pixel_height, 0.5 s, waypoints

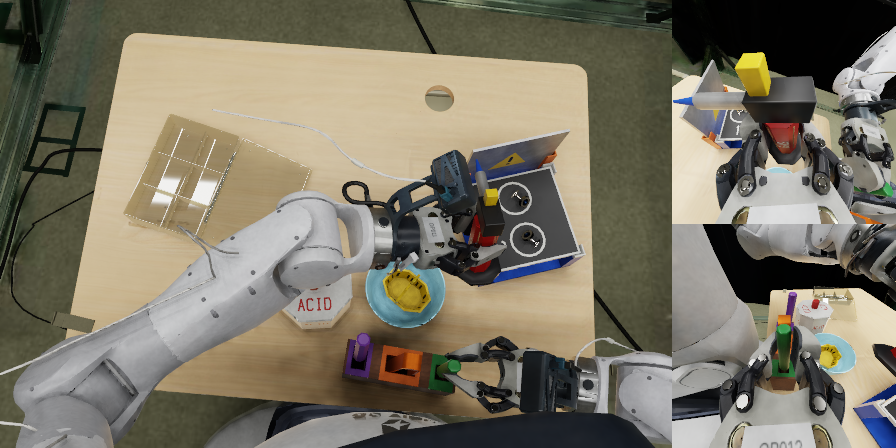R 144 873 74, -99 6 16, 16 -1 99, 18. L 203 825 233, 97 21 8, 13 -26 -96, 34. Camera 1030, 0 96 29, 100 0 0

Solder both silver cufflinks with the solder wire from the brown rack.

R447369138499500500482 L496237205500500500466
